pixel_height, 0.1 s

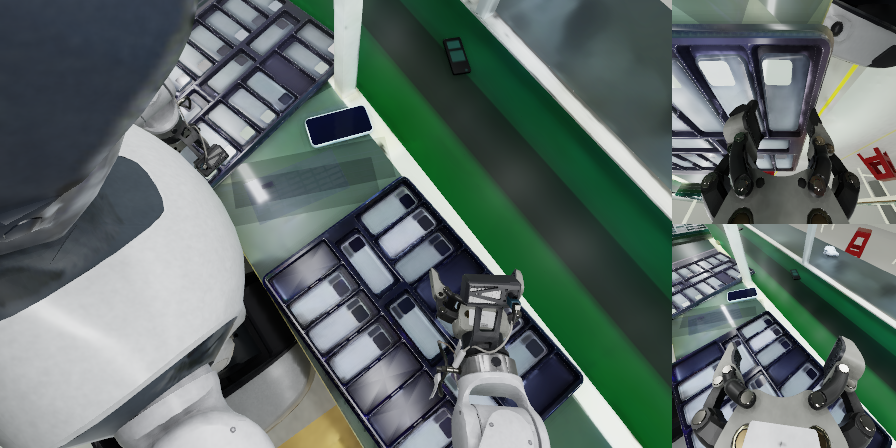R 217 636 121, 6 32 94, 100 -5 -5, 120. L -346 856 428, 0 100 0, -65 0 -76, 61. Camera 889, 0 96 30, 100 0 0

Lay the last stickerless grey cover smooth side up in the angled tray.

R471269253500500500501 L185153060500500500509
